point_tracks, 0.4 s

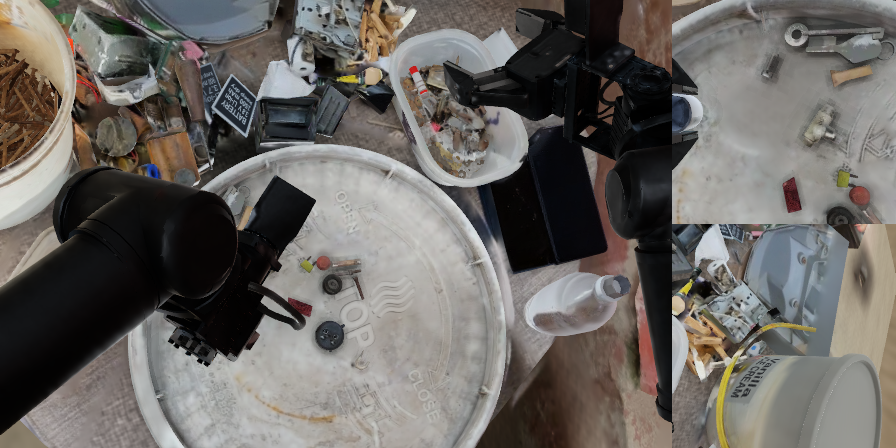R 147 -198 826, -65 -49 58, 74 -57 35, 107. L -136 110 802, -24 27 93, 84 54 6, 28. Camera 864, 24 -27 -93
0: (563.6, 83.2, 0.756)
1: (431.3, 70.7, 0.804)
2: (510.9, 13.4, 0.848)
10: (217.8, 309.7, 0.691)
11: (226.1, 340.8, 0.804)
12: (187.5, 316.3, 0.801)

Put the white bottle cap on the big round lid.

10: (219.6, 316.1, 0.714)
11: (215.9, 338.9, 0.826)
12: (200.3, 328.9, 0.825)
